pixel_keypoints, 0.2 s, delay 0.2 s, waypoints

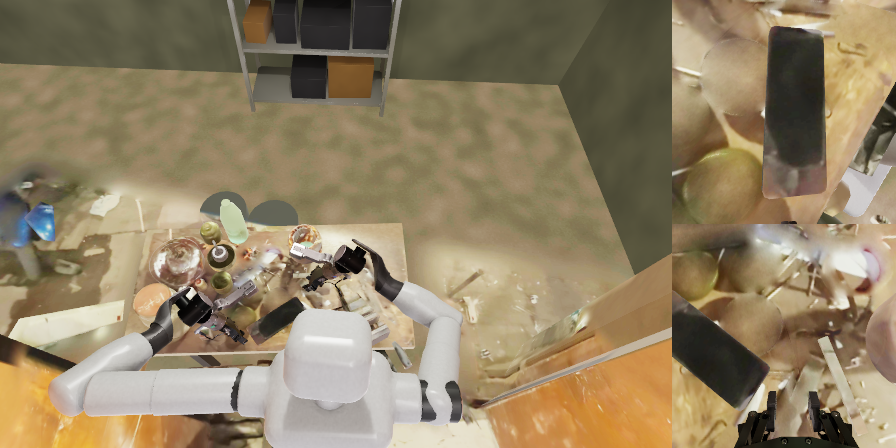R -96 200 1322, -55 37 75, 30 -75 59, 30. L -314 362 1265, 31 50 81, 62 54 -57, 0. Camera 1319, 2 -53 -85

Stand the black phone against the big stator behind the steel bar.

R485582482460607474470587487 L386648500407666500404660500
